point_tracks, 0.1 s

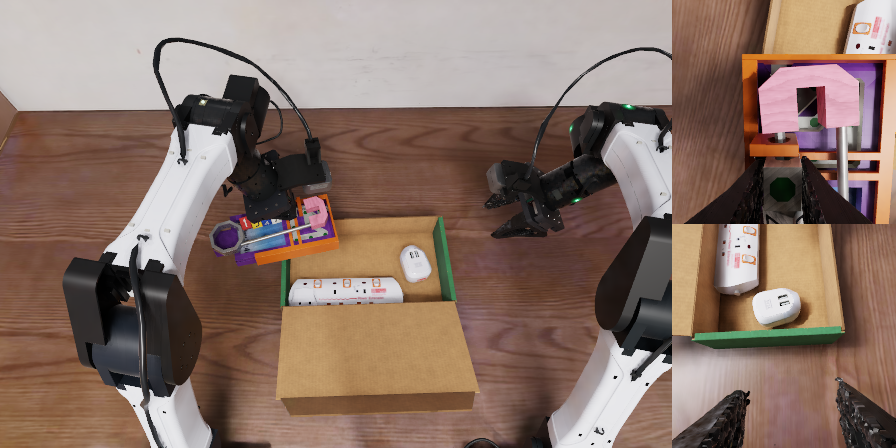R 266 -9 769, -63 41 66, -2 -86 51, 50. L -78 -24 751, 34 39 86, 22 85 -47, 18. Camera 818, -1 -50 -87
0: (565.3, 185.5, 0.689)
1: (500.2, 237.1, 0.751)
2: (491.8, 201.1, 0.786)
10: (251.5, 174.0, 0.648)
11: (290.0, 219.3, 0.742)
12: (286.0, 199.7, 0.760)

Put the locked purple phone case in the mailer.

0: (565.2, 185.5, 0.689)
1: (500.2, 237.1, 0.751)
2: (491.8, 201.1, 0.786)
10: (285.1, 172.0, 0.662)
11: (317.3, 215.1, 0.758)
12: (315.9, 204.8, 0.768)
